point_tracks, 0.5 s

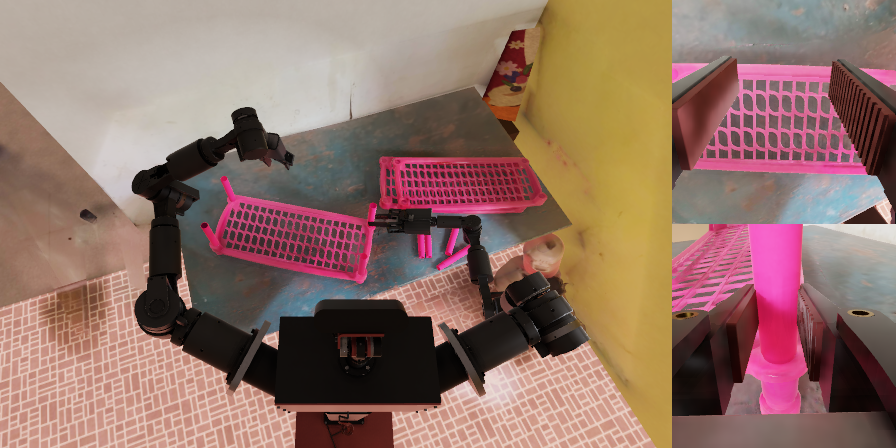R 140 -14 1476, -95 -2 31, 17 -87 47, 22. L -182 -191 1233, 7 14 99, 98 18 -10, 55. Camera 1408, 0 -47 -88
0: (404.6, 221.0, 1.439)
1: (372.2, 225.2, 1.466)
2: (373.6, 215.5, 1.486)
10: (269.6, 151.6, 1.115)
11: (290.0, 165.9, 1.230)
12: (267.4, 162.1, 1.237)

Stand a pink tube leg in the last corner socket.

0: (404.6, 221.2, 1.440)
1: (371.6, 229.1, 1.459)
2: (374.2, 212.0, 1.495)
10: (269.7, 151.6, 1.115)
11: (290.1, 165.9, 1.230)
12: (267.3, 162.1, 1.237)
